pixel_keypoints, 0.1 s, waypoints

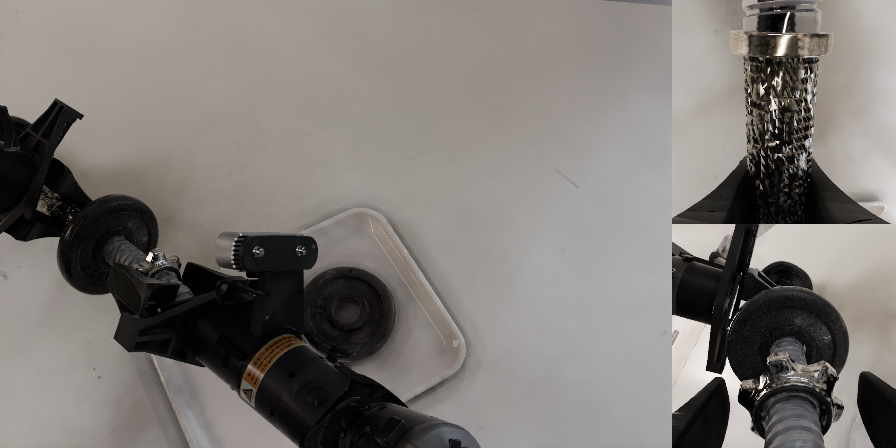R -142 45 585, -72 -42 55, 59 4 81, 68. L -243 -9 672, 43 34 84, 54 -84 6, 23. Camera 647, 0 -48 -88

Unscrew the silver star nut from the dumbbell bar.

R424698503305540511342631494 L137406499246471499234498501
